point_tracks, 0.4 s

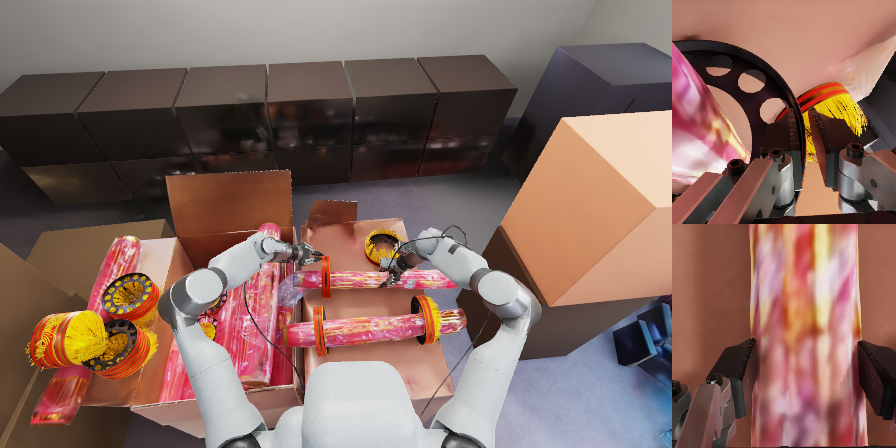R 174 224 1266, -46 53 71, -1 -80 59, 57. L -54 133 1273, 69 18 70, -4 -96 28, 9. Camera 1901, 1 -65 -76
0: (397.7, 267.2, 1.180)
1: (380.4, 289.2, 1.243)
2: (378.7, 271.7, 1.288)
10: (299.2, 253.9, 1.189)
11: (322.3, 253.6, 1.277)
12: (322.5, 260.8, 1.269)

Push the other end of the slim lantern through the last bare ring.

0: (398.1, 267.5, 1.184)
1: (381.1, 292.3, 1.239)
2: (378.8, 269.5, 1.299)
10: (299.0, 254.3, 1.191)
11: (321.9, 249.6, 1.283)
12: (322.4, 265.6, 1.265)
